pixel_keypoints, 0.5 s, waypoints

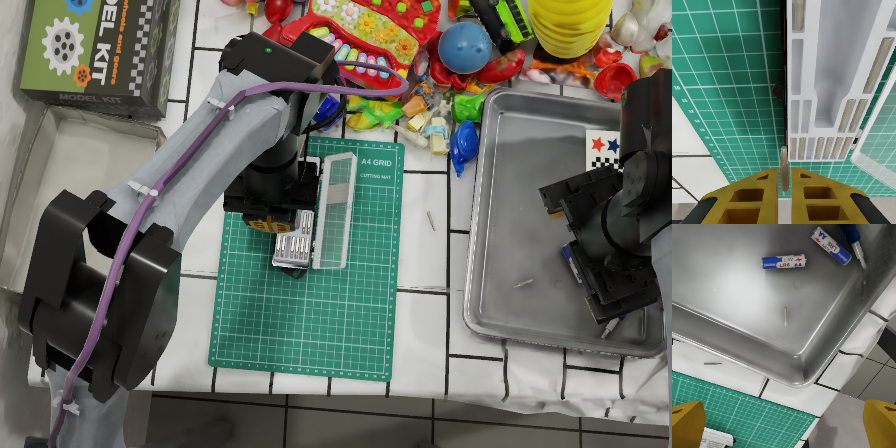R 238 29 679, -1 23 97, 34 92 -21, 78. L -73 -2 810, -4 54 84, 99 11 -2, 2. Camera 849, 0 -22 -98

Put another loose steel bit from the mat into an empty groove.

R792504500720474501763618500 L441382508452475509438473509
